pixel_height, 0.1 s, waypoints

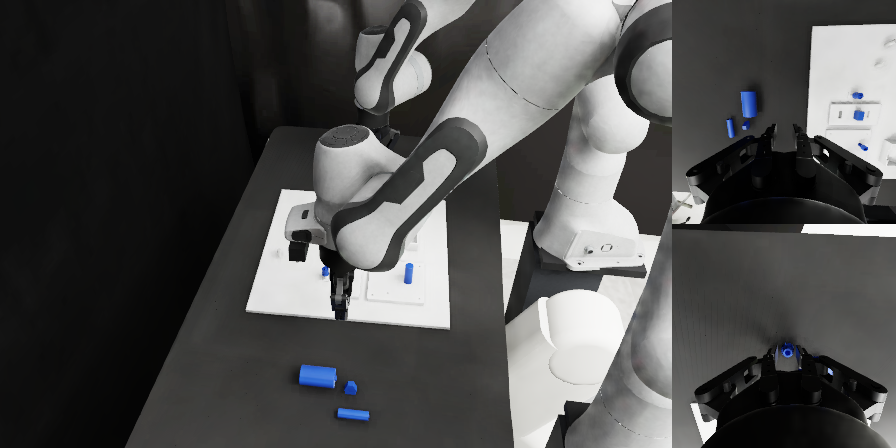R 87 851 1267, 0 100 0, 99 0 -11, 30. L 11 772 712, 0 100 -2, 12 2 99, 26. Camera 880, 0 64 77, 100 0 0

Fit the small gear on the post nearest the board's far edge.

R372159031500500500499 L349318107503499500499
